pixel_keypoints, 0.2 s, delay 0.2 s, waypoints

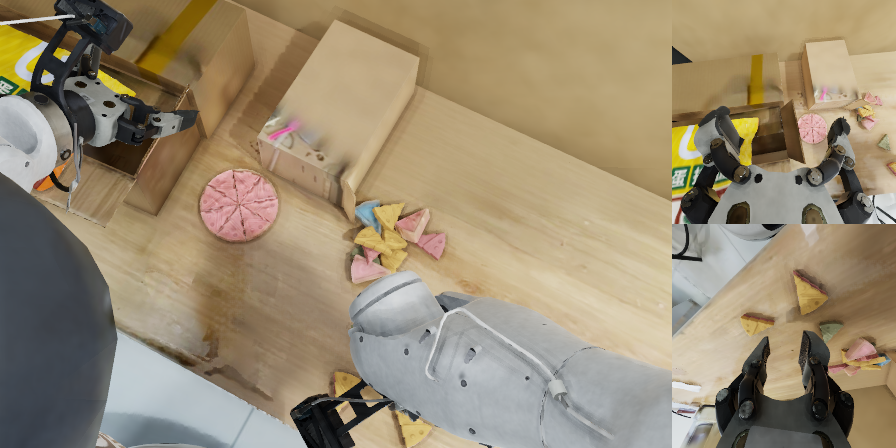R 66 188 910, 0 37 93, -50 -80 32, 42. L -207 -154 869, 48 -42 77, 82 54 -22, 120. Camera 965, 0 -37 -93

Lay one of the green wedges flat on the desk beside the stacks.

R546656521551726519531661518
